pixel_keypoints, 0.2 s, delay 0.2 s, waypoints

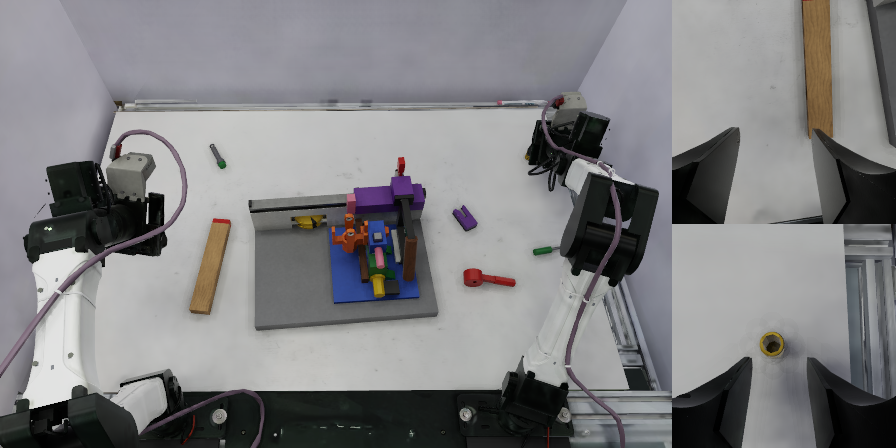R 472 -172 1151, -1 -46 89, 100 -2 0, 42. L -330 21 870, 11 -14 98, 99 14 -9, 56. Camera 954, 0 -52 -86

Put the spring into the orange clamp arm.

R720414515687386513711386513 L274537499331522500292513499
